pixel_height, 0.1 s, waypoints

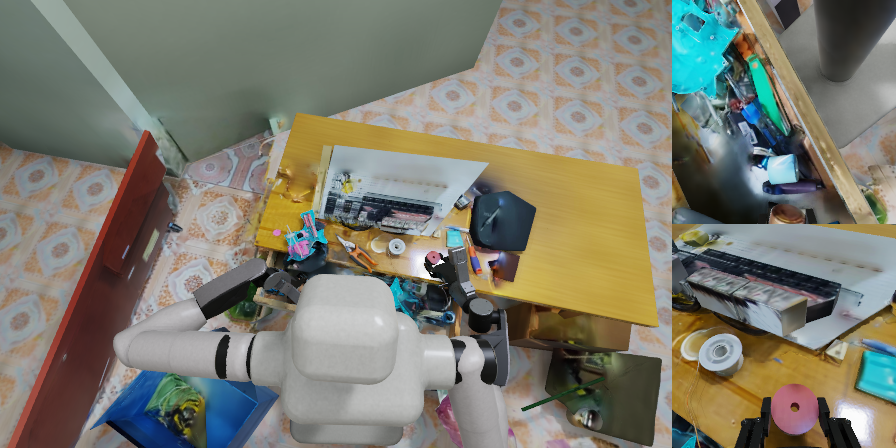R 304 1113 341, -26 58 78, 96 6 27, 42. L -137 1171 261, 28 96 8, -63 25 -74, 38. Camera 1289, -2 92 39, 100 2 0

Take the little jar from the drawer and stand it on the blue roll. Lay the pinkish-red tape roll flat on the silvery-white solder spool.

R417248194502475502486 L301283171495490472482
